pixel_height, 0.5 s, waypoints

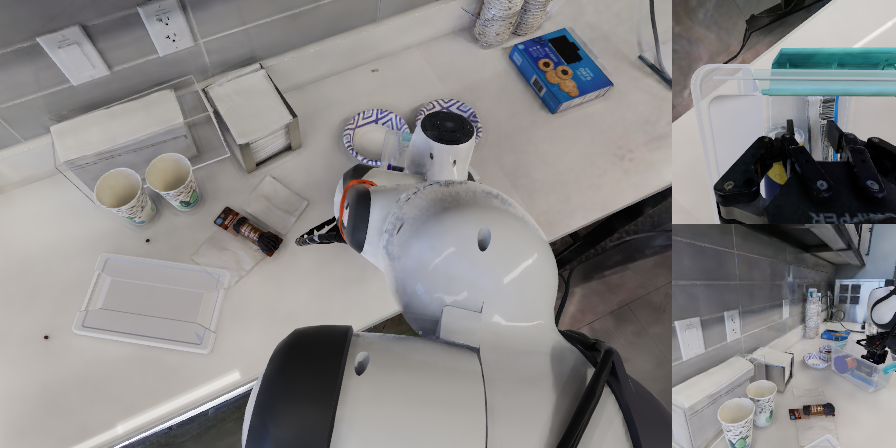R 150 811 317, 2 100 -7, -98 3 19, 43. Camera 863, 0 92 40, 100 0 0

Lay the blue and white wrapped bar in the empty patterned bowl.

R402245057505499521501
